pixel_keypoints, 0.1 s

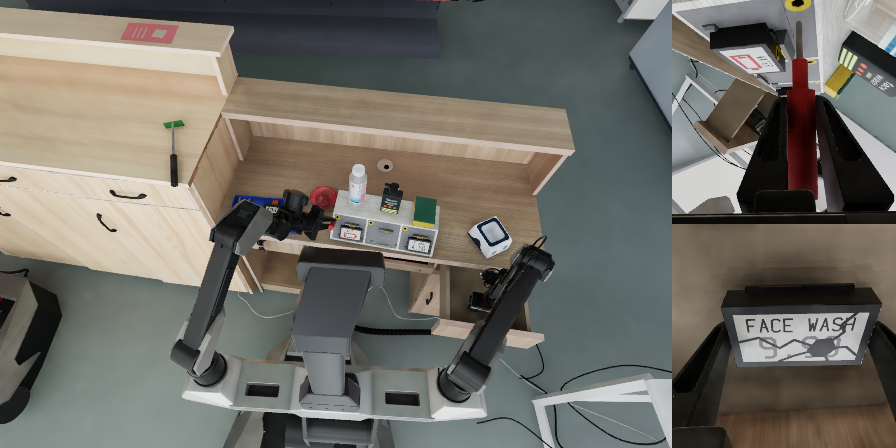R 501 281 1233, 5 32 95, 97 21 -12, 76. L -13 -4 1157, 77 1 64, 30 -88 -36, 16. Camera 1104, -1 -51 -86

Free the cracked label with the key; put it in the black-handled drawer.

R655616506635620503650624507 L466498499498494501495502496
